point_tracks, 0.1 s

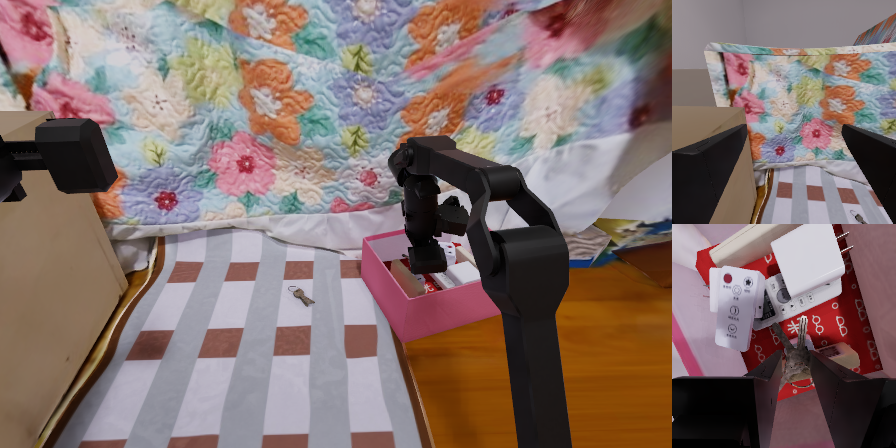R 174 69 739, 18 74 65, -4 67 -74, 20. L -303 -94 368, -12 -57 81, 99 -6 11, 86. Camera 569, 0 -84 -55
0: (420.7, 213.1, 0.661)
1: (420.8, 250.7, 0.754)
2: (423.5, 265.4, 0.724)
10: (-53.4, 190.7, 0.271)
11: (90.9, 129.3, 0.374)
12: (-22.7, 132.8, 0.363)

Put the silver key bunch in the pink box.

0: (420.3, 215.9, 0.665)
1: (420.9, 256.4, 0.751)
2: (422.2, 263.7, 0.736)
10: (-49.1, 189.3, 0.275)
11: (93.7, 130.6, 0.378)
12: (-17.8, 134.3, 0.368)
